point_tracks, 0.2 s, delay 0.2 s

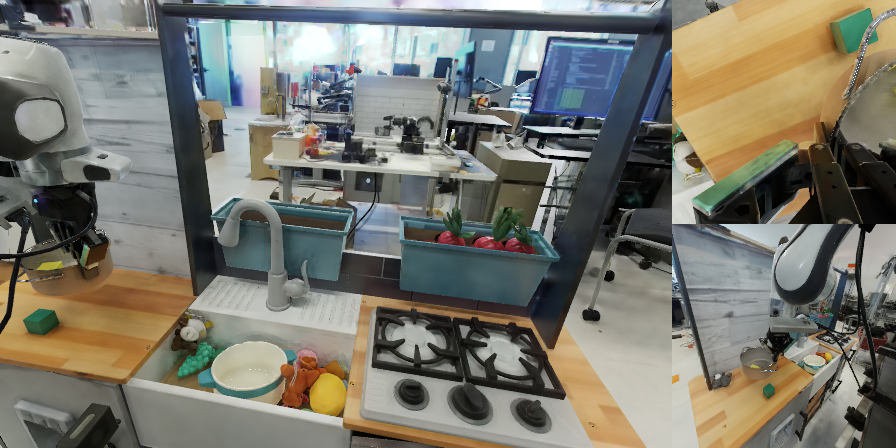R -420 80 552, -9 89 44, -86 -29 42, 5. Camera 417, 5 -91 -42
0: (69.1, 206.2, 0.499)
1: (92.5, 273.8, 0.547)
2: (84.4, 268.5, 0.557)

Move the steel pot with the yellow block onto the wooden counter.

0: (53.1, 213.5, 0.516)
1: (76.8, 278.5, 0.563)
2: (71.1, 274.5, 0.572)
